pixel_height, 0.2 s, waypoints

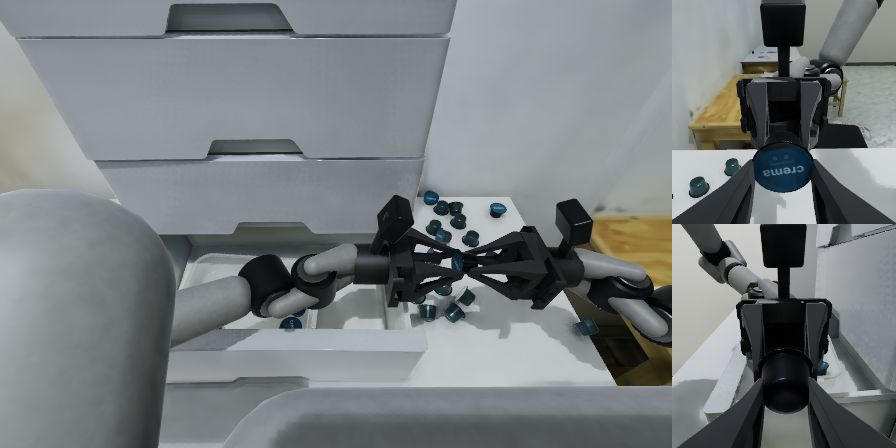R 191 366 279, -100 -6 0, 0 0 100, 26. L 159 366 279, 100 1 0, 0 0 -100, 36. Base. Camera 589, 0 72 70, 100 0 0

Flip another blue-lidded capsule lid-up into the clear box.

R474264223500500500499 L451264224500500500497 B500500500
